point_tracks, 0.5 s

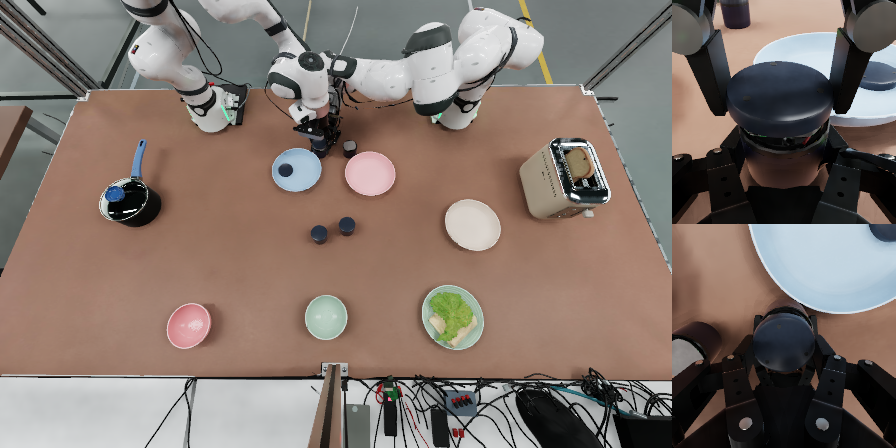R -64 -328 1039, 1 33 95, -97 -24 9, 60. L -67 -304 1084, -24 97 4, -96 -24 10, 60. Camera 940, -1 -33 -94
0: (317.7, 120.6, 0.926)
1: (329.7, 143.8, 1.035)
2: (310.5, 139.6, 1.043)
10: (326.8, 122.4, 1.079)
11: (310.8, 148.8, 1.089)
12: (329.2, 152.9, 1.080)

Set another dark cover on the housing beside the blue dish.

0: (317.5, 122.5, 0.931)
1: (327.8, 144.9, 1.041)
2: (312.1, 141.6, 1.048)
10: (326.7, 122.4, 1.079)
11: (312.4, 149.3, 1.088)
12: (327.4, 152.6, 1.081)
